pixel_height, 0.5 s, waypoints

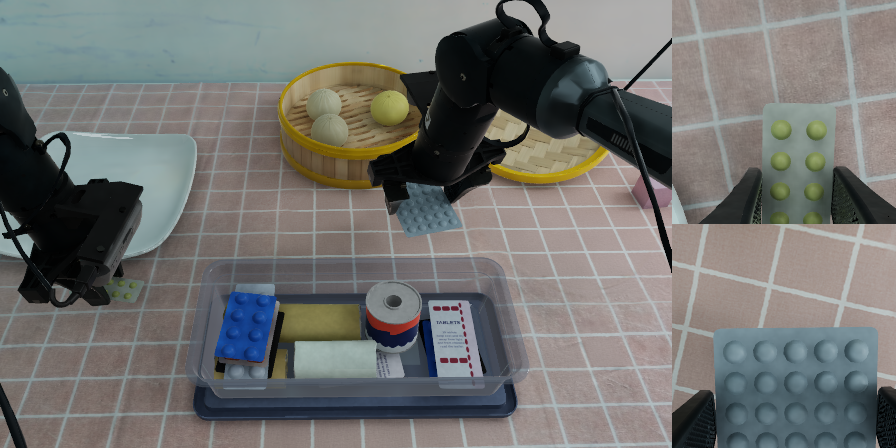R 100 448 469, -9 96 28, 96 1 26, 66. L -240 467 359, 18 98 -3, -16 0 -99, 28. Camera 526, 0 73 69, 100 0 0

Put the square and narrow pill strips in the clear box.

R419189089502499500460 L102276065501500501472
